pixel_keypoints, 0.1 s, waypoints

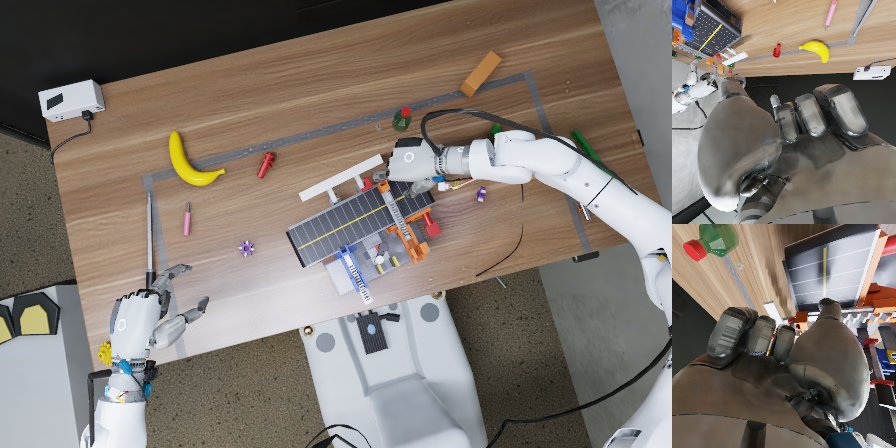R 135 -89 1021, -1 10 100, 88 48 -4, 52, tips -68 -134 231, -65 -197 231, -28 -145 132, -7 -147 129, 13 -153 122. L -266 119 854, 45 -31 84, -48 -88 -7, 53, tips -72 137 219, -74 202 221, -33 152 123, -12 154 120, 8 159 113. Camera 1133, 0 -11 -99

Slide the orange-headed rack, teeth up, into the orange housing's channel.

R579459500555460500586484499t500500500i500499500 L309640499349567499370621500t500500500i500499500m500500500
